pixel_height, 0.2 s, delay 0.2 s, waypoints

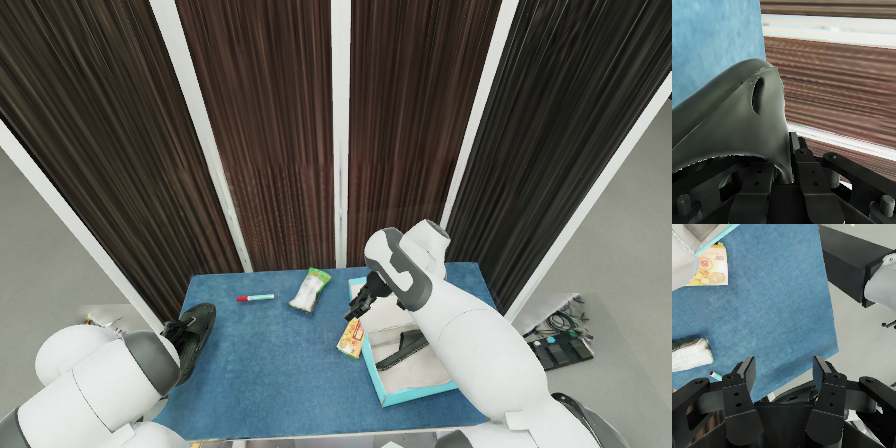R 29 840 475, -58 80 -16, -29 -39 -88, 51. L -467 976 507, 40 34 85, 2 -93 36, 8. Camera 1154, -1 73 69, 100 2 0

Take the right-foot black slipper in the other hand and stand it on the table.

R364318282502488490501 L187327141505497501492
